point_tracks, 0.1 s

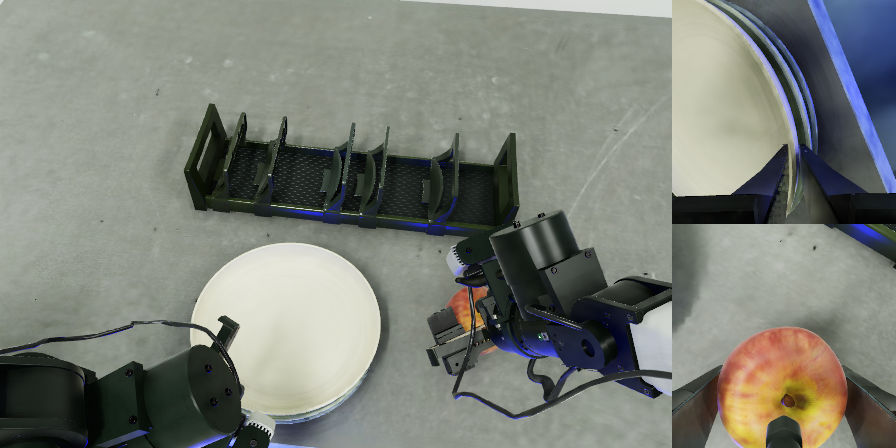R 149 104 648, -20 14 97, 91 -34 24, 68. L -103 168 581, 30 13 94, -46 89 2, 7. Camera 623, 0 -58 -81
0: (531.7, 322.5, 0.532)
1: (438.2, 335.7, 0.638)
2: (508.3, 304.9, 0.659)
10: (156.8, 420.0, 0.468)
11: (222.9, 410.4, 0.581)
12: (235.4, 386.1, 0.581)

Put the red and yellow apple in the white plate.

0: (531.4, 325.5, 0.533)
1: (455.3, 332.2, 0.644)
2: (493.0, 315.5, 0.655)
10: (157.2, 420.4, 0.468)
11: (225.0, 408.2, 0.581)
12: (234.4, 390.0, 0.581)
